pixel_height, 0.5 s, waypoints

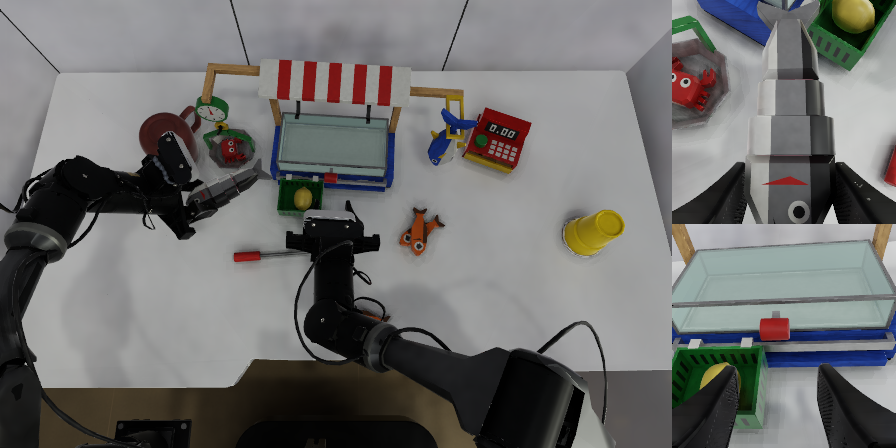R -4 670 247, -2 40 92, 100 8 -1, 43. L -220 665 262, 46 85 27, 50 1 -87, 46. Camera 757, 0 95 31, 100 0 0

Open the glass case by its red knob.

R328199089503507493499 L202199092500500500489
